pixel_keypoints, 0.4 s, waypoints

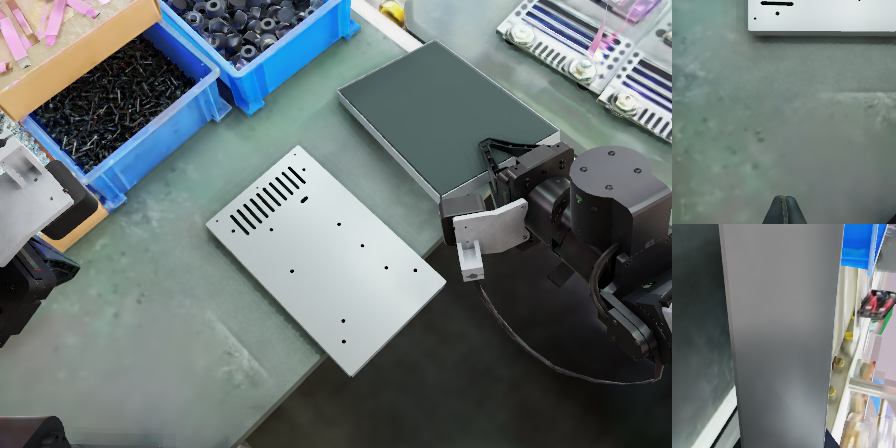R 161 -70 676, -41 -57 71, -26 -67 -69, 17. L -228 38 543, 37 5 93, 69 65 -31, 0. Camera 697, -6 -38 -92

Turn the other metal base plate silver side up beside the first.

R752496433665400428668375444 L115570501235579501222555501
